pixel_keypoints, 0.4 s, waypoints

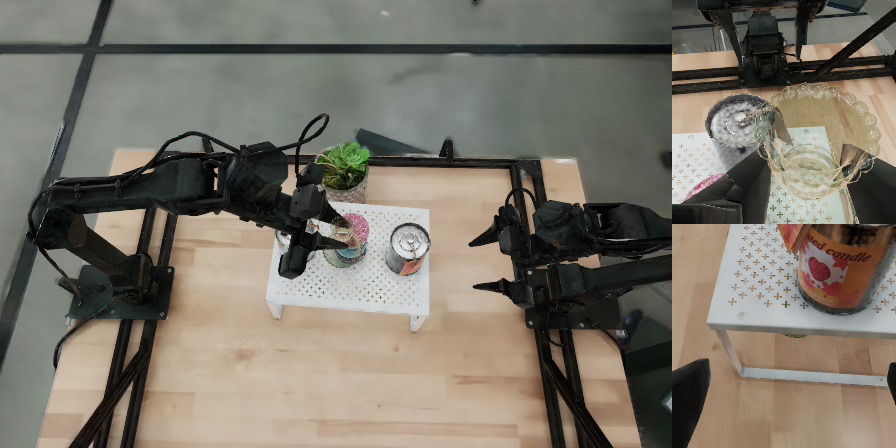R 262 75 855, -74 28 61, 3 -90 44, 79. L 10 18 747, 86 33 38, -15 89 -42, 31. Camera 1041, 0 -43 -90

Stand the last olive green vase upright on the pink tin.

R706537501644602499638523502 L451454524518483545516465528
